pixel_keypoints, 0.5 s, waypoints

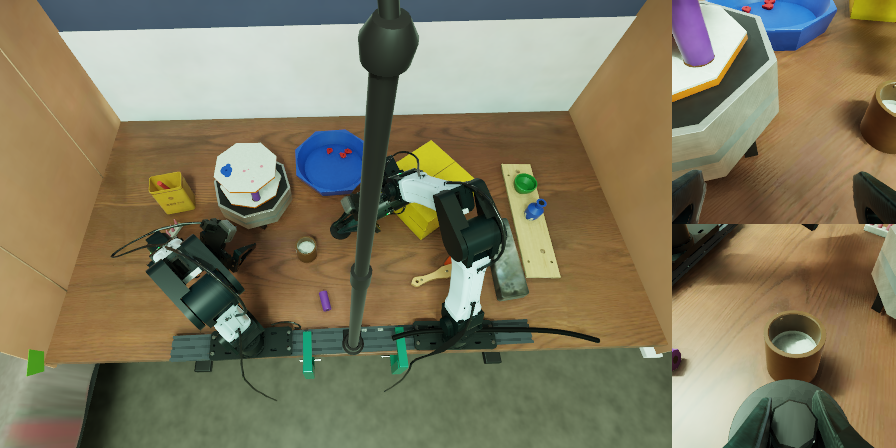R 14 7 995, -83 49 26, -34 -82 45, 19. L -247 37 985, 62 -40 68, 73 62 -30, 72. Camera 992, 0 -47 -88

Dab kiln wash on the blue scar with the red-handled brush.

R544470500507508504504499496 L341542464387509482361491468
